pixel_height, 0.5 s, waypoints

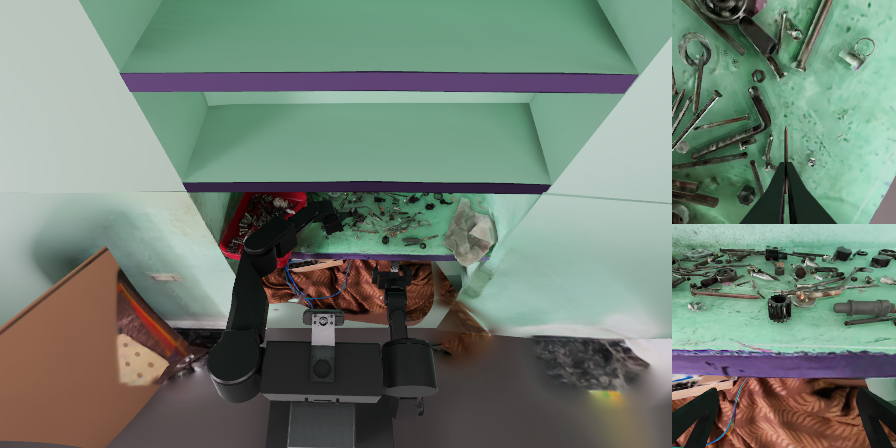R 203 1245 608, 1 34 94, 100 0 -1, 99. L -8 1229 765, 16 97 15, 29 10 -95, 2. Camera 1258, 0 84 54, 100 0 0

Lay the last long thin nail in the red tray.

R390266012500500500501 L294209112498456492498
